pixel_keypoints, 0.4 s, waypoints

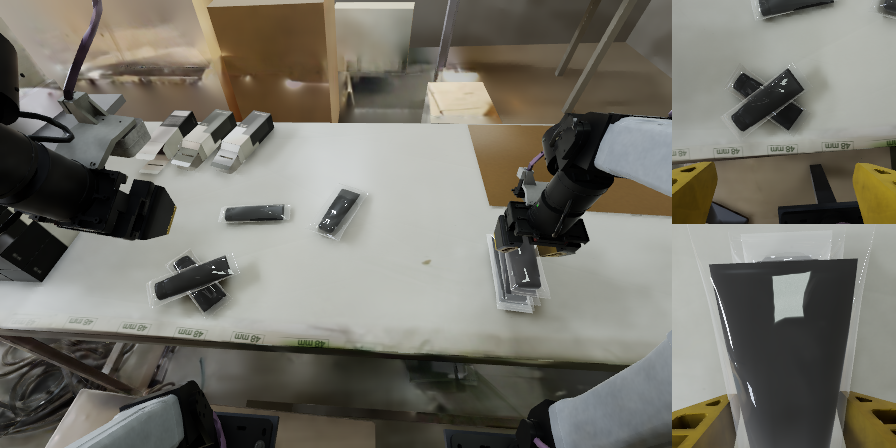R 329 43 542, 6 57 82, 98 10 -15, 50. L -251 -10 378, 7 25 97, 98 15 -11, 72. Camera 551, -5 -63 -77

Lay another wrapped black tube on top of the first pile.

R719478512657534512712544507 L286460940340555768320500819
